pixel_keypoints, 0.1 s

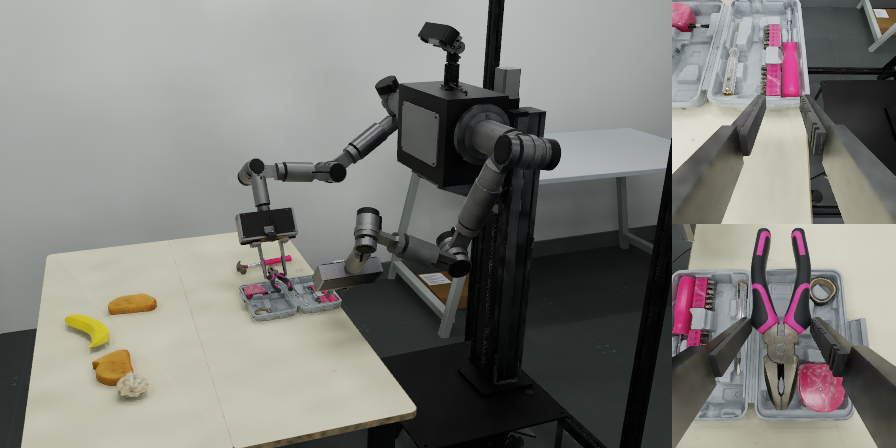R -168 133 1917, 20 96 -21, -94 13 -32, 49. L -2 184 1854, -23 44 87, 94 -12 31, 28. Camera 872, 0 -94 -34

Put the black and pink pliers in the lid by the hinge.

R432516502449576501430581503 L510578500508601500491605500
